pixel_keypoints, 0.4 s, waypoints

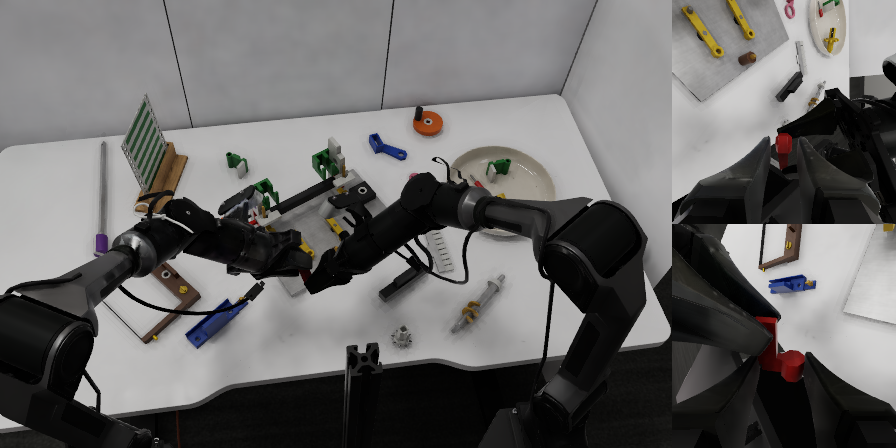R -24 85 1014, -71 54 46, 44 -17 88, 39. L -57 60 1005, 70 26 66, 71 -36 -61, 22. Camera 1039, 0 -57 -82

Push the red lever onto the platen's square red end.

R542521500481585518487581484 L399531499467557507457563494
